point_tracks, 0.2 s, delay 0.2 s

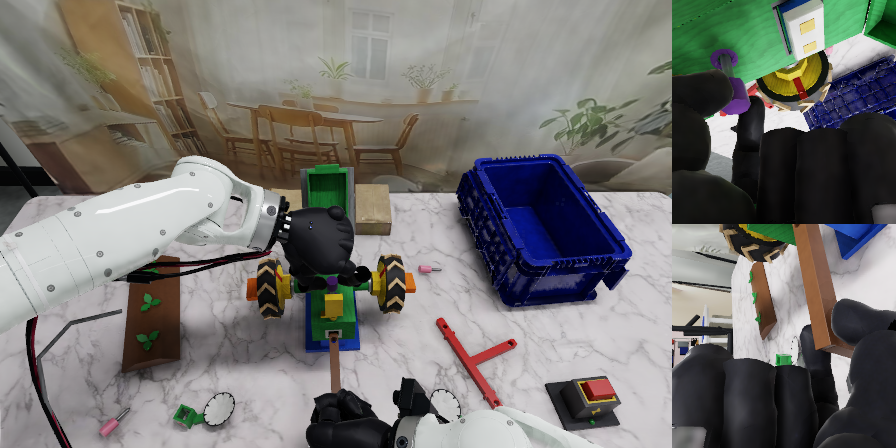R 0 255 590, -5 -5 100, 100 -4 5, 12, tips -9 -148 192, 0 -157 183, -30 -137 94, -13 -136 82, 2 -128 80. L -4 92 633, 5 79 61, 95 -22 21, 15, tips -27 155 182, -18 166 177, -29 139 86, -18 136 76, 1 130 70. Camera 715, 0 -68 -73
0: (341.6, 454.5, 0.470)
1: (325.0, 404.0, 0.589)
2: (347.5, 402.7, 0.590)
3: (-0.009, -0.148, 0.192)
4: (0.000, -0.157, 0.183)
5: (-0.030, -0.137, 0.094)
6: (-0.013, -0.136, 0.082)
7: (0.002, -0.128, 0.080)
10: (328.3, 221.9, 0.559)
11: (344.1, 281.1, 0.637)
12: (322.2, 287.0, 0.630)
13: (-0.027, 0.155, 0.182)
14: (-0.018, 0.166, 0.177)
15: (-0.029, 0.139, 0.086)
16: (-0.018, 0.136, 0.076)
17: (0.001, 0.130, 0.070)

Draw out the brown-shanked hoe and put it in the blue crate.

0: (342.2, 461.6, 0.465)
1: (328.3, 409.0, 0.584)
2: (344.9, 408.0, 0.585)
4: (0.000, -0.158, 0.183)
10: (328.3, 222.1, 0.560)
11: (341.4, 282.0, 0.636)
12: (324.9, 286.4, 0.630)
